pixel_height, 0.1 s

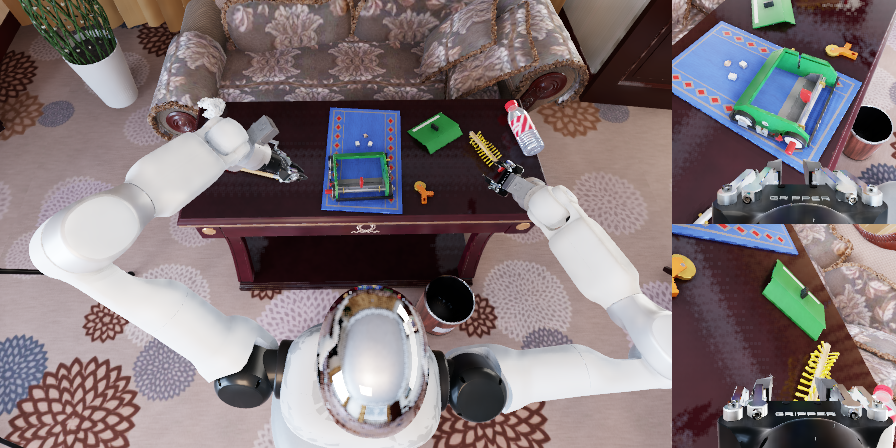R 468 960 680, -14 61 78, 45 -66 60, 46. L -86 882 607, 51 82 28, 48 0 -88, 23. Camera 1054, 0 89 46, 100 -1 0

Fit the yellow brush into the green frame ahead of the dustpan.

R501170090500515513500 L303175171500500500501
